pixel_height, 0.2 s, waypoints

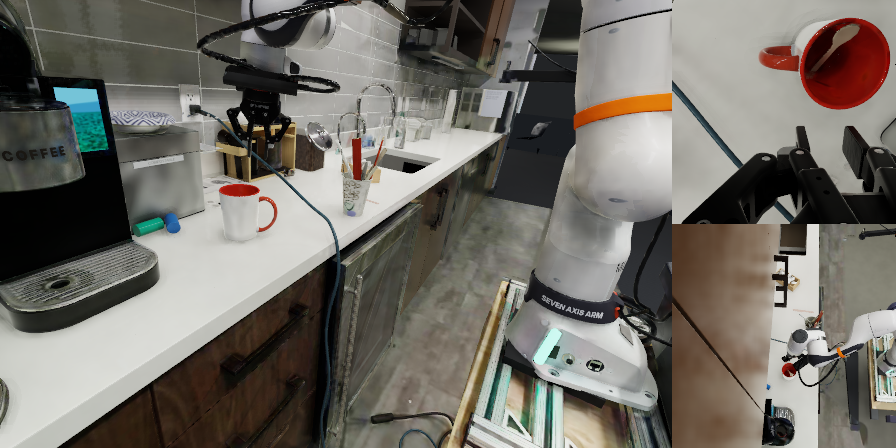R -163 163 744, -6 100 6, -99 -6 -11, 31. Camera 554, 4 40 92, 100 -9 0

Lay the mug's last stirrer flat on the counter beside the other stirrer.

R247157384496502497499
